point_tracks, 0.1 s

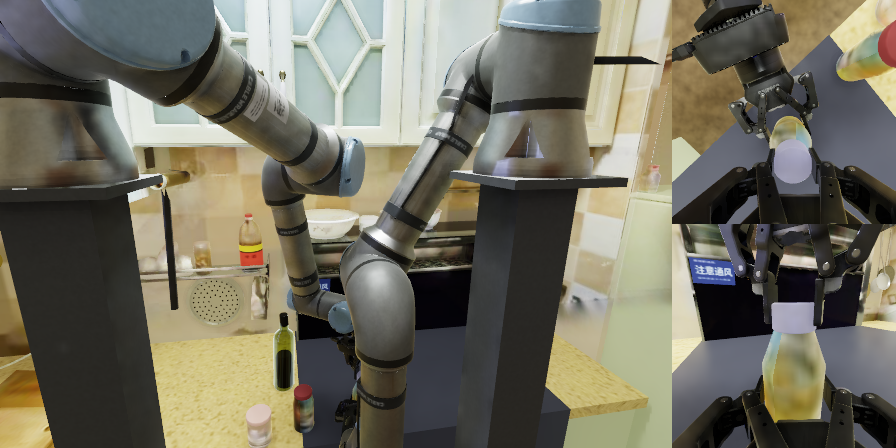R 85 546 1013, 20 -11 97, 98 4 -19, 66. L 84 468 991, 0 97 23, -84 -13 53, 44. Camera 815, 0 -97 -23
0: (358.1, 427.4, 0.896)
1: (349.5, 397.7, 1.021)
2: (377.2, 401.9, 1.004)
10: (364.4, 342.8, 0.963)
11: (354.4, 373.9, 1.008)
12: (373.0, 381.8, 0.974)

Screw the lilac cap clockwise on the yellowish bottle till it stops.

0: (357.8, 427.3, 0.896)
1: (355.5, 398.6, 1.017)
2: (370.4, 400.8, 1.008)
10: (364.5, 342.7, 0.963)
11: (360.3, 376.1, 0.998)
12: (367.0, 379.4, 0.984)
